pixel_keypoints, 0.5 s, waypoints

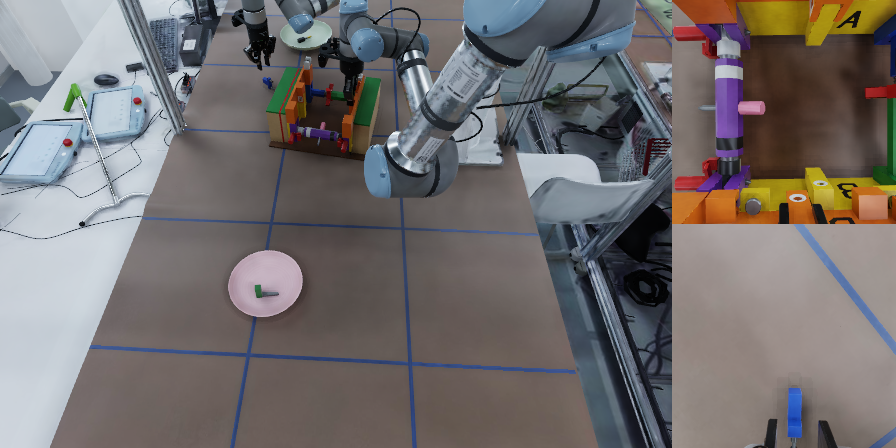R -275 -604 1571, 0 58 82, 69 -59 42, 34. L 48 -405 1353, 0 57 82, 21 -80 56, 21. Camera 1026, 0 -58 -82

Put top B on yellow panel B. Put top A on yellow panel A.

R423218500423266501432259498 L516264501515309496513315505
